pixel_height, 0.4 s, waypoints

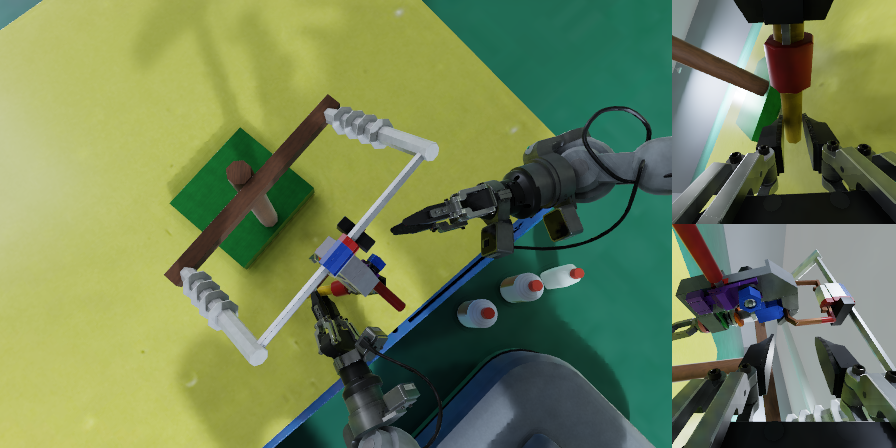R 87 630 121, -92 -26 -29, 25 -97 8, 40. L -33 907 47, -41 33 85, 61 79 0, 17. Camera 957, 0 98 19, 100 0 0

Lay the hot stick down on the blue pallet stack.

R404225327500500500501 L311298057487520525483
